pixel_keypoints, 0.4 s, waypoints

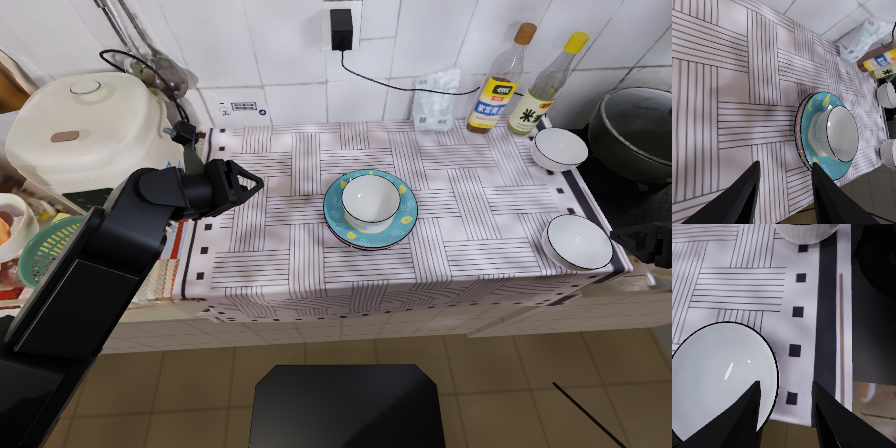R 535 20 551, -20 -16 97, 98 -8 19, 39. L -147 -63 511, 53 -18 83, 78 -26 -56, 38. Base. Camera 572, -1 -49 -87

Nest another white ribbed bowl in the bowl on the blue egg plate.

R858537545761517535788513536 L348455501427435497404454503 B500500500
